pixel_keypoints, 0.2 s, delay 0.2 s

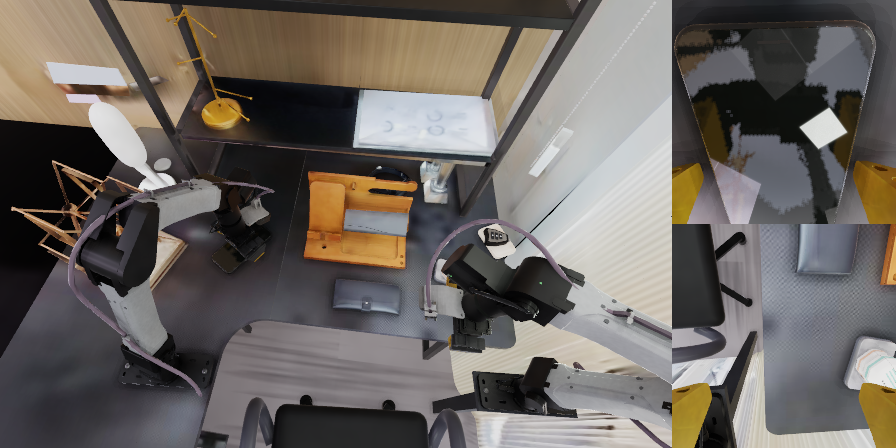R 239 185 695, -17 40 90, 10 -90 42, 93. L -258 53 930, -1 52 86, 76 56 -33, 94. Camera 842, 0 -51 -86

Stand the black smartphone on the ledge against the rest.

R649617500617679498614592502 L396494500417543505396516495
